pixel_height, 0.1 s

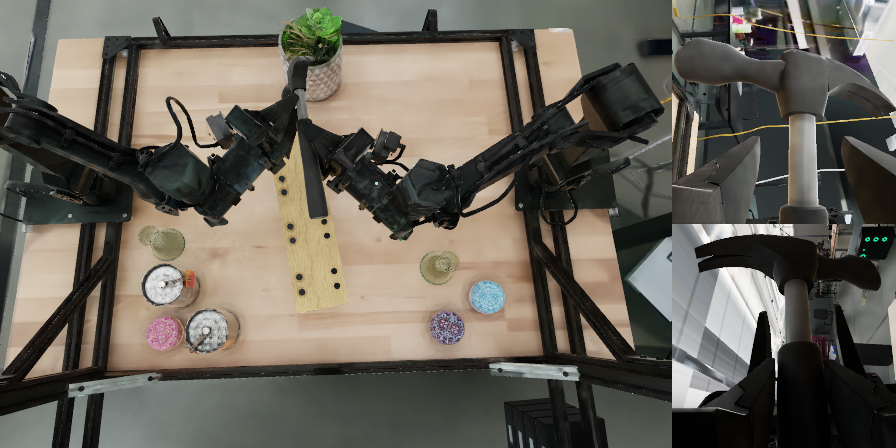R -37 527 269, -75 -14 65, -10 99 9, 25. L -60 523 306, 65 -12 75, -4 -99 -12, 43. Camera 809, 0 97 24, 100 0 0

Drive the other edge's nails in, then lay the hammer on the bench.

R309133283500500500475 L297106288500500499499
